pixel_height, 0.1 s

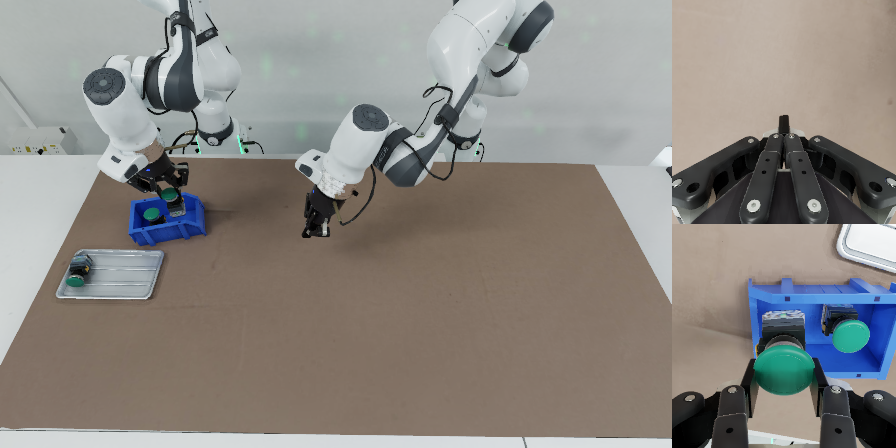R -404 721 629, -4 99 16, -97 0 -25, 39. L -57 746 524, -36 93 -8, -24 -1 97, 0. Camera 881, 1 80 60, 100 -1 0

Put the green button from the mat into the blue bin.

R176205112501500500461 L307234135500500500501
